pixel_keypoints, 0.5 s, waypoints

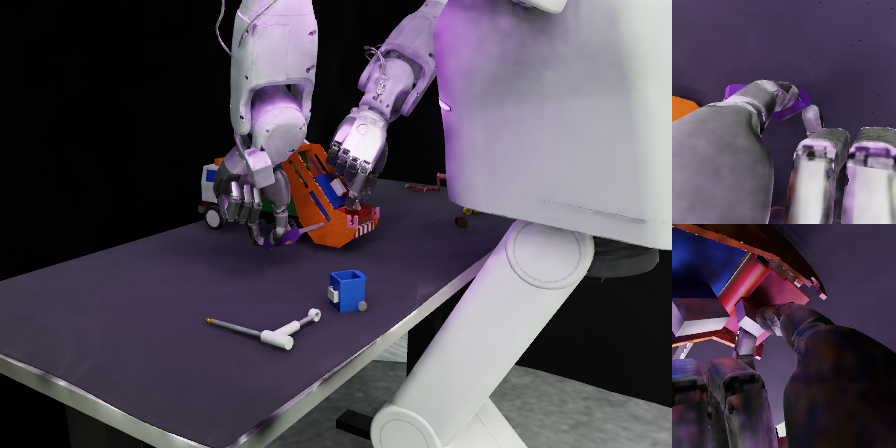R 35 -35 1110, -16 91 38, 61 -21 76, 7, tips -35 -87 194, -32 -100 192, -18 -75 99, 1 -78 91, 19 -87 80. L -110 29 1014, 23 97 10, -83 14 54, 12, tips -39 85 193, -39 105 193, -17 75 101, 3 76 93, 21 82 84. Camera 338, 0 -97 -26

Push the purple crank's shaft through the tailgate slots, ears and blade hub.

R530376507515474507521471503t500500500i500500500 L415420500429528497438526503
